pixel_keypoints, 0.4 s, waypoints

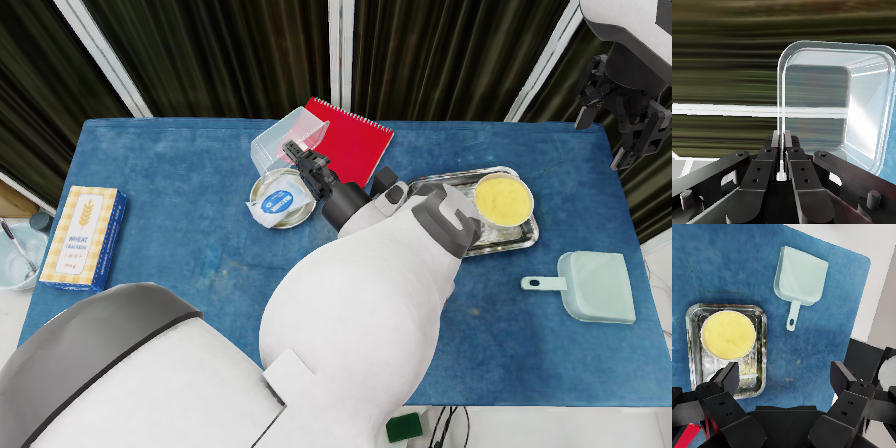R 370 -114 610, 6 63 77, 20 75 -63, 80. L -69 -118 718, -66 -71 24, -4 35 94, 3. Camera 842, 0 -39 -92

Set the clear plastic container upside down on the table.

R829263479740344477779421475 L530513261521416341518404348
